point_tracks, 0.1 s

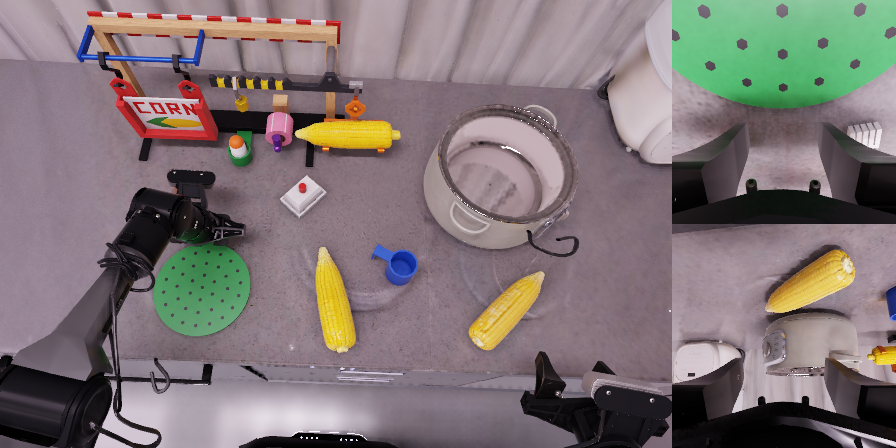R 318 195 581, 11 -49 86, -99 -15 4, 72. L -239 16 804, -2 14 99, -100 -6 -1, 52. Camera 772, 2 -40 -91
0: (610.6, 452.6, 0.478)
1: (606.0, 373.8, 0.580)
2: (537.4, 362.4, 0.583)
10: (187.4, 223.2, 0.685)
11: (189.0, 231.4, 0.804)
12: (227.4, 233.7, 0.804)

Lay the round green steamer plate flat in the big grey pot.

0: (610.6, 452.7, 0.478)
1: (606.1, 373.8, 0.580)
2: (537.3, 362.4, 0.583)
10: (190.6, 225.9, 0.699)
11: (191.5, 233.4, 0.817)
12: (229.6, 235.5, 0.818)
